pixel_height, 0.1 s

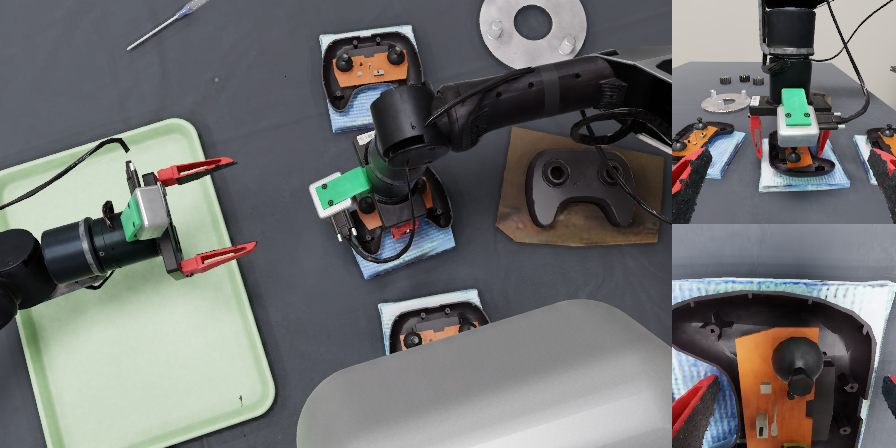R 60 969 254, -6 100 -2, -35 -1 94, 87. L -109 858 213, 96 0 29, 29 0 -96, 87. Camera 1002, 0 98 22, 100 0 0

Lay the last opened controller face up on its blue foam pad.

R385197032500500501501 L233207144500500500501
